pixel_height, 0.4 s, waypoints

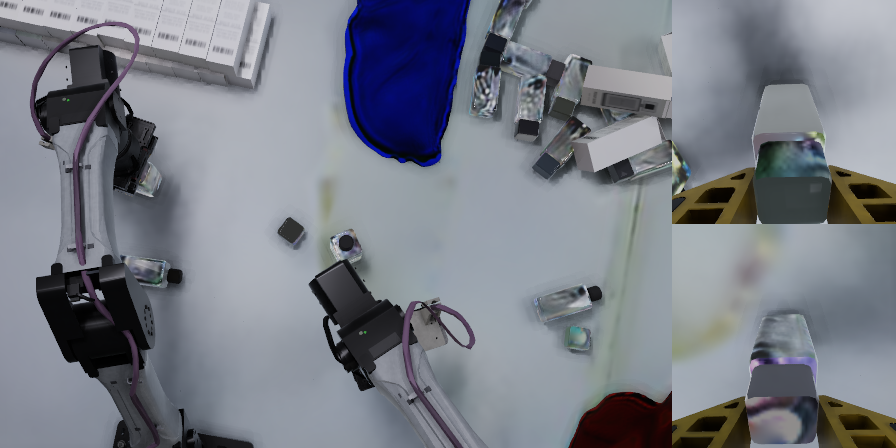R 46 1164 41, 1 100 -1, 32 -2 -95, 31. L -288 1168 297, 1 100 -3, 33 2 94, 31. Camera 1259, 0 98 18, 100 0 0

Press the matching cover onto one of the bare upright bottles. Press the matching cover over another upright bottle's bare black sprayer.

R369348097501500502469 L134167093502499501469
